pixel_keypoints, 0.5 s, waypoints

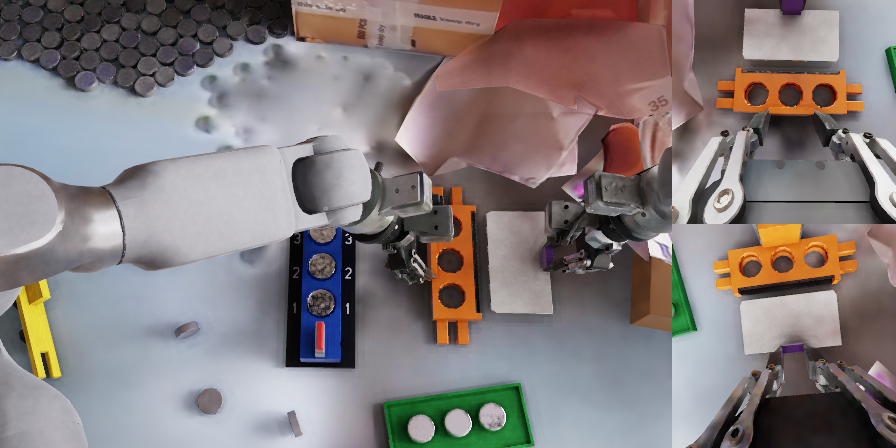R 301 48 1010, -29 33 90, 1 -94 35, 30. L 134 47 1015, 50 31 81, -1 94 -35, 56. Camera 1002, 0 -34 -94

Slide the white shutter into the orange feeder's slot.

R760513504709576505706530503 L559513499595568507594534493
